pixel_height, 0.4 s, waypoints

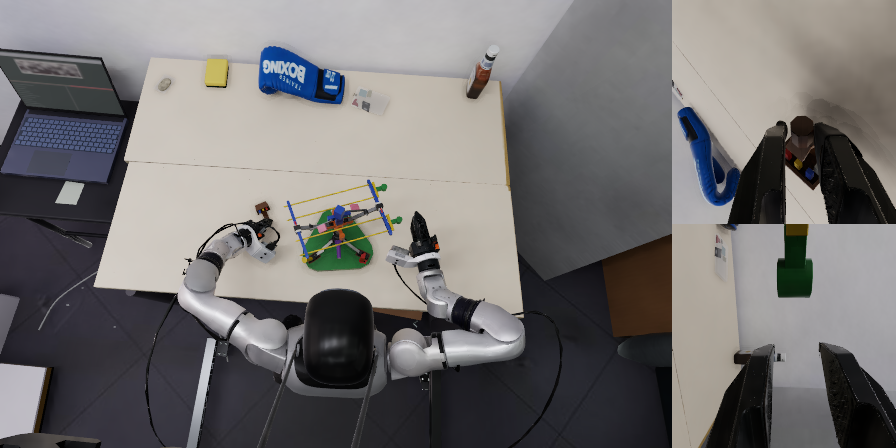R 203 859 318, -17 4 99, -1 -100 4, 26. L -184 1053 373, 43 68 60, -63 70 -34, 15. Camera 1079, 1 94 33, 100 -1 0

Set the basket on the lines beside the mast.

R416219220500500500501 L267224023499499499485
